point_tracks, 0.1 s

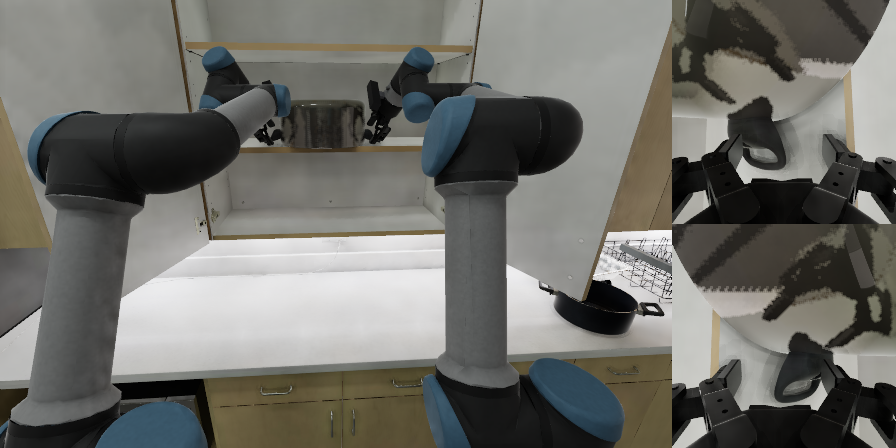R 122 -313 1071, -35 42 84, -6 -90 43, 70. L -219 -303 1052, 30 40 86, 4 90 -44, 70. Camera 784, 0 -93 -36
0: (389.3, 106.1, 0.970)
1: (373.3, 142.5, 1.052)
2: (370.5, 121.8, 1.090)
10: (251.4, 107.0, 0.948)
11: (269.7, 143.8, 1.032)
12: (271.1, 122.8, 1.072)

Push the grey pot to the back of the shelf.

0: (389.3, 106.0, 0.970)
1: (373.4, 142.4, 1.052)
2: (370.6, 121.7, 1.090)
10: (251.0, 106.3, 0.946)
11: (269.4, 143.2, 1.031)
12: (270.7, 122.2, 1.070)
